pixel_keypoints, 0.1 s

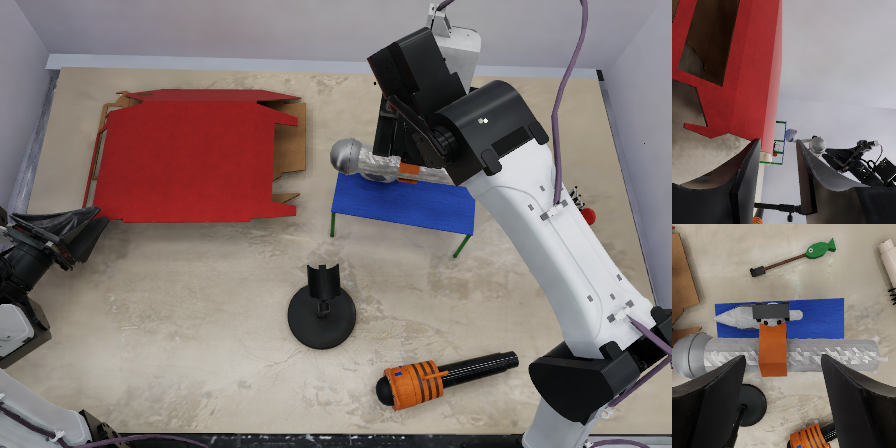R 116 -108 696, 14 -30 95, 98 18 -9, 71. L -390 -12 827, 43 -78 45, 2 -49 -87, 30. Camera 862, 3 -41 -91

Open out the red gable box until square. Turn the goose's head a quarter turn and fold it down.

R579402503546365499610381502 L208580501252473498265499503
